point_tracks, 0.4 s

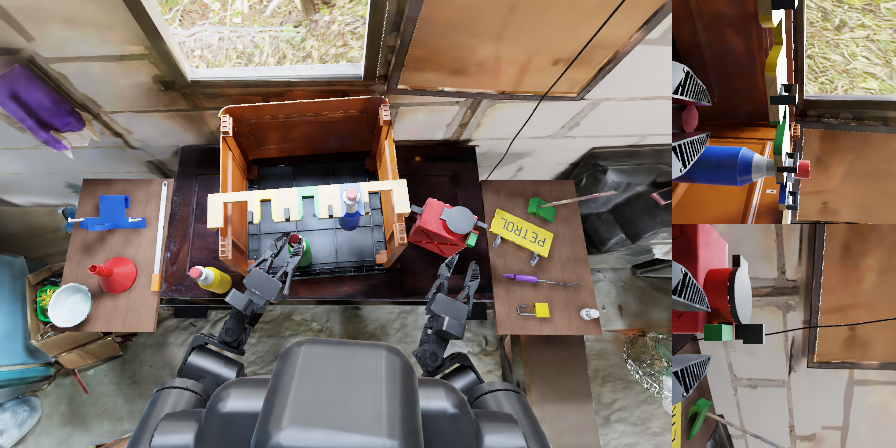R 302 92 878, 41 -88 25, 91 39 -12, 36. L -97 38 845, 51 -83 23, 86 49 -15, 23. Camera 1049, -1 -28 -96
0: (446.5, 309.8, 0.848)
1: (452.2, 257.8, 0.882)
2: (474.7, 267.3, 0.875)
10: (264.7, 286.1, 0.817)
11: (301.6, 245.1, 0.842)
12: (285.9, 236.0, 0.848)

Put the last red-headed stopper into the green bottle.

0: (449.2, 297.0, 0.855)
1: (456.2, 246.1, 0.888)
2: (478.5, 256.1, 0.881)
10: (264.7, 286.1, 0.818)
11: (303.9, 246.6, 0.843)
12: (283.6, 234.8, 0.852)
